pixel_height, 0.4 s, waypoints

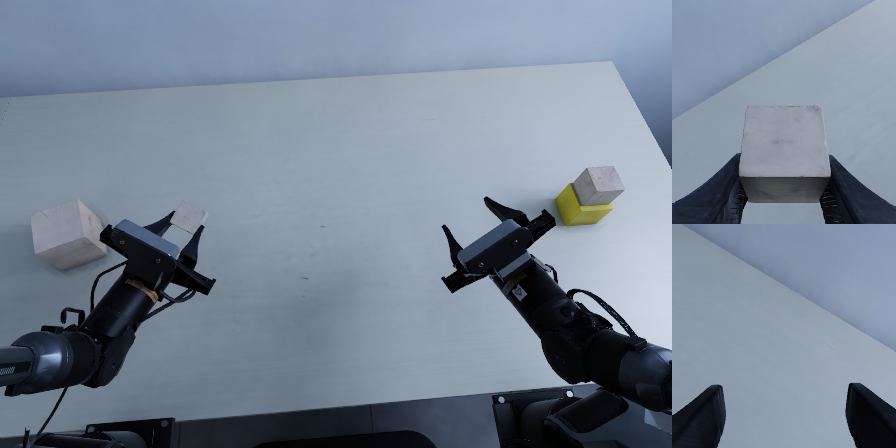R 195 535 287, -34 30 89, 81 -39 44, 67. L -230 560 285, 26 29 92, 86 37 -36, 39. Camera 694, 0 89 46, 100 0 0

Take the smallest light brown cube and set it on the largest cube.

R521216161494548524501 L127228134491449476488
